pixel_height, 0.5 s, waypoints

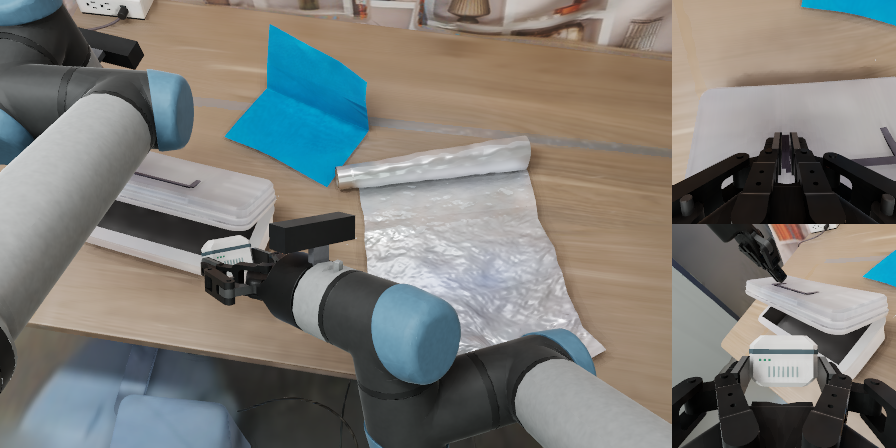R -119 644 321, -67 54 51, 74 50 45, 57. L -301 696 523, 8 99 7, 94 -5 -34, 7. Camera 873, 0 86 50, 100 0 0

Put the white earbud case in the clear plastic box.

R235263229500500500460 L133128190469500510493
